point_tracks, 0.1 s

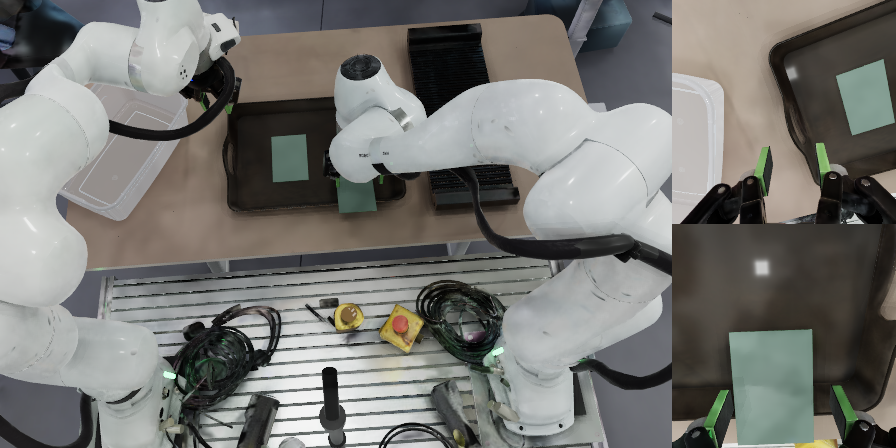R 50 -91 1297, 2 49 87, 100 -8 2, 87. L -243 -243 1228, 7 34 94, 99 12 -12, 44. Camera 1327, -2 -41 -91
0: (359.6, 148.2, 1.192)
1: (334.3, 183.6, 1.296)
2: (383.7, 179.8, 1.297)
10: (200.6, 71.5, 1.116)
11: (232.6, 106.7, 1.224)
12: (202.3, 103.7, 1.232)

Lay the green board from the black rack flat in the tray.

0: (355.7, 154.7, 1.212)
1: (331.3, 188.8, 1.316)
2: (379.9, 185.1, 1.317)
10: (164.7, 67.3, 1.120)
11: (200.2, 105.1, 1.226)
12: (170.6, 100.5, 1.237)
